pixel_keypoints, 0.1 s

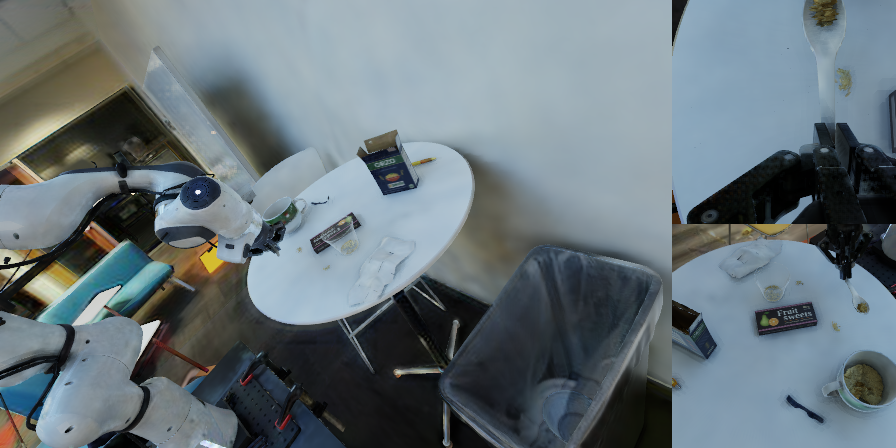R -169 64 904, 22 35 91, 83 -56 2, 10. Camera 515, -50 -71 -50

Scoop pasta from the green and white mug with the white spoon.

R422540487440561487446555485
